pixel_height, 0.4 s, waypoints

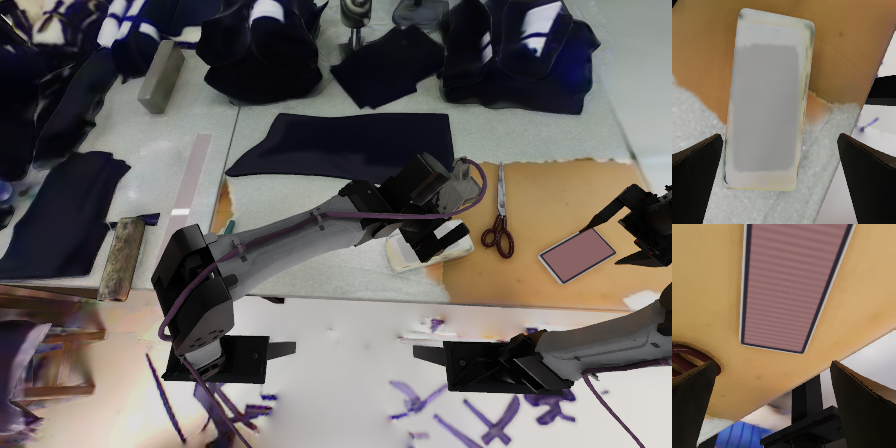R 544 596 190, 4 100 9, 60 5 -80, 86. L 166 561 206, 70 70 13, 34 -17 -92, 87. Camera 695, -5 92 38, 100 6 0

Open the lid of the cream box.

R607240109502496498501 L427233129499500501500
